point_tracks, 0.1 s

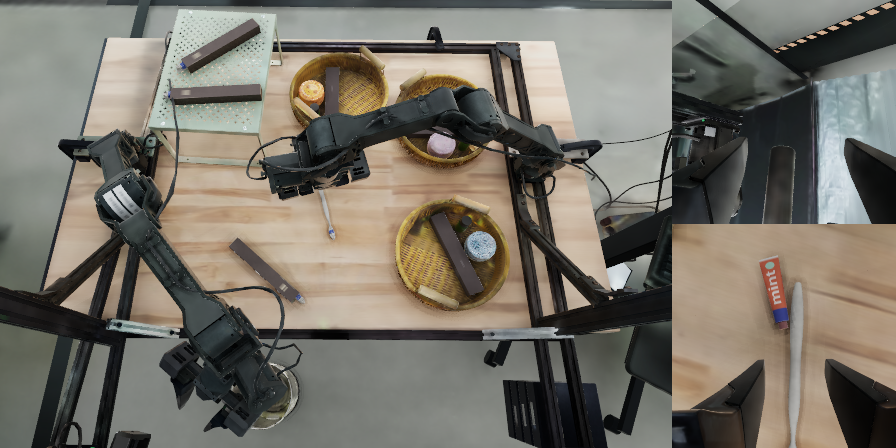R -35 -91 866, -10 8 99, 96 -26 12, 34. L -245 332 695, -49 80 34, 80 57 -19, 55. Camera 854, 0 -34 -94
0: (323.8, 170.5, 0.747)
1: (307.8, 185.1, 0.863)
2: (331.7, 179.0, 0.869)
10: (222.7, 368.7, 0.654)
11: (211.3, 429.8, 0.688)
12: (179.5, 401.1, 0.702)

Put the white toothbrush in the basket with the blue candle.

0: (323.8, 175.5, 0.758)
1: (309.7, 189.0, 0.875)
2: (332.3, 183.2, 0.880)
10: (222.5, 368.6, 0.654)
11: (211.3, 429.9, 0.688)
12: (179.1, 400.8, 0.702)
